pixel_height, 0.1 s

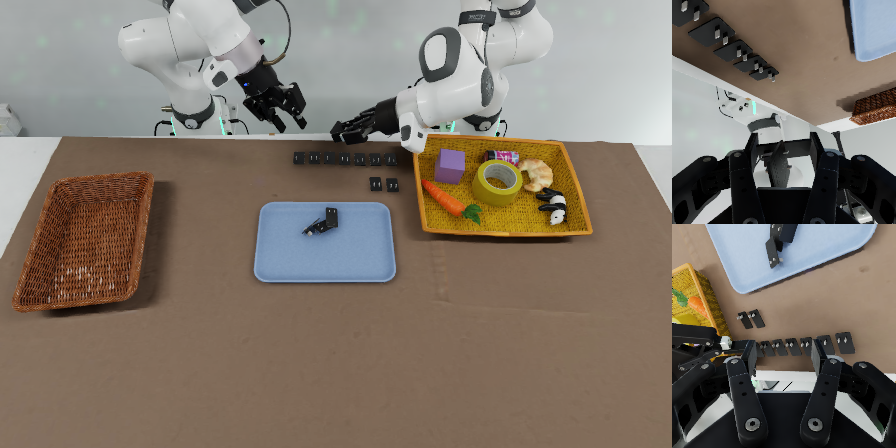R -81 670 748, 49 87 -9, -81 49 32, 57. L 29 713 778, -78 57 25, -42 -18 -89, 51. Camera 868, 2 81 58, 100 -2 0

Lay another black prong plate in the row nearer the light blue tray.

R295138186495486509501 L343135152474518496459
